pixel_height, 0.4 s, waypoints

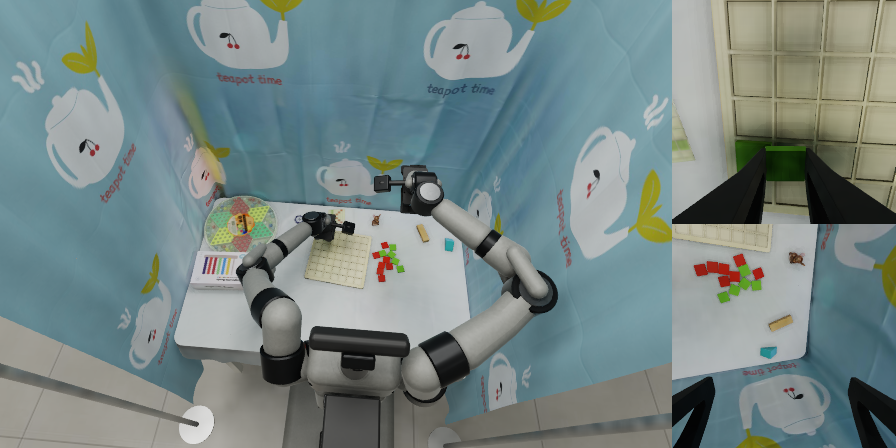R 229 896 644, 2 95 31, 5 -31 95, 89. L 2 1283 727, 18 98 6, -17 9 -98, 24. Camera 1314, 2 85 52, 100 -2 0

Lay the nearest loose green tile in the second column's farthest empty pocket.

R409196418 L329238025500501500495
